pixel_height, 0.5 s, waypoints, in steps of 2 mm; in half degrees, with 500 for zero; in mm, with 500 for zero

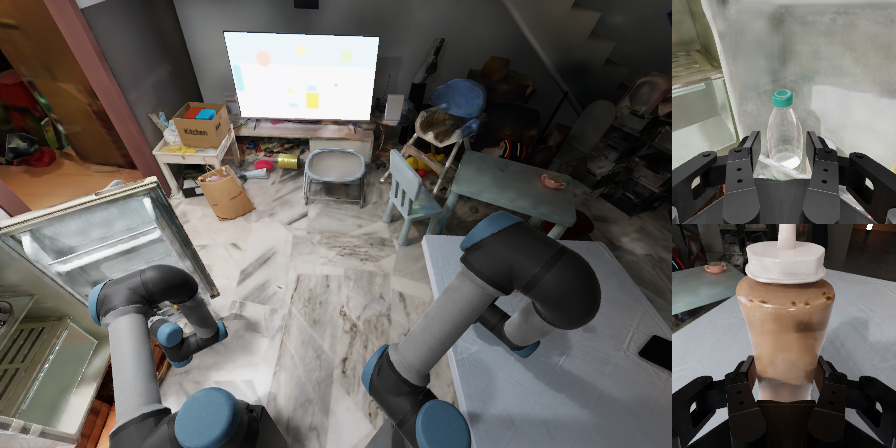R 688 846 574, 78 48 40, 45 0 -89, 50. L -798 1158 557, -82 37 44, 48 2 88, 41. Camera 1678, 2 72 69, 100 -3 0

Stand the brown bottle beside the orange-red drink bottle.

R525273430500500500460 L141318263502500501499
